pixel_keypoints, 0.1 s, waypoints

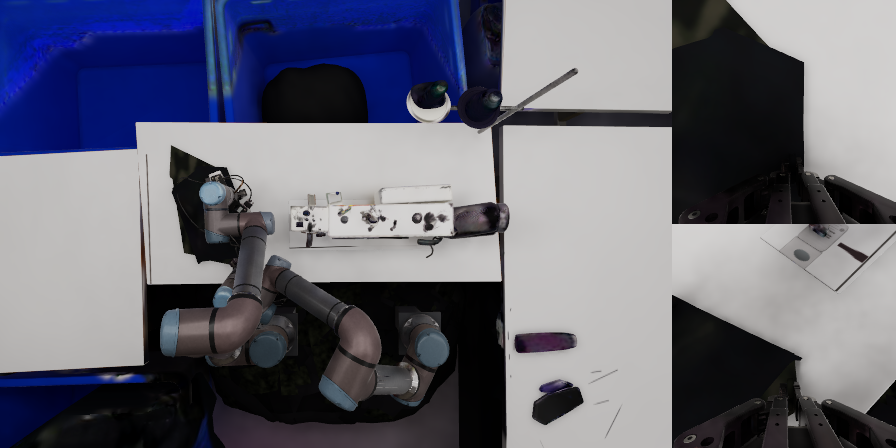R -329 154 1665, 6 -28 96, 72 68 16, 9. L -386 -91 1668, -1 2 100, 94 -35 1, 9. Camera 1696, 1 -1 -100

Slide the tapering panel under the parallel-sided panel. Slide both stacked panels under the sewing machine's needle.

R406579500412559501416563500 L392462500402463500397465500
